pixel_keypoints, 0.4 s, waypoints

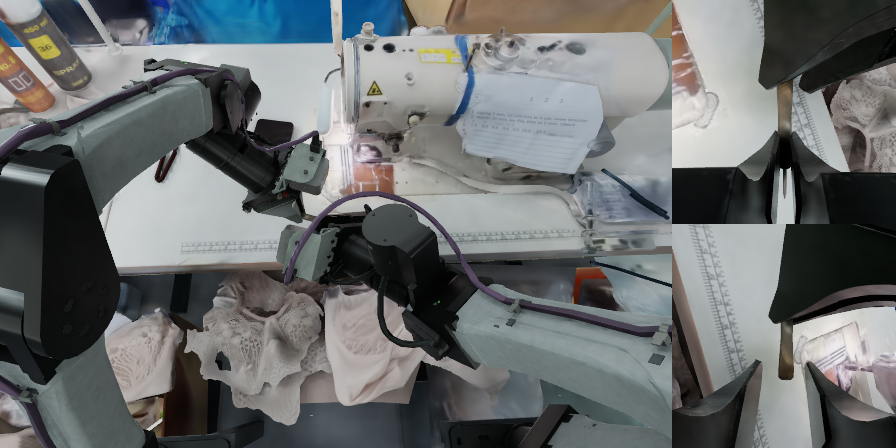R -16 4 554, -70 -35 62, 23 -93 -27, 35. L -59 -16 568, 69 50 52, -29 85 -43, 8. Camera 575, 2 -44 -90

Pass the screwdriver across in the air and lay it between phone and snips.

R557555488490534491499479489 L399421498460494501465478495
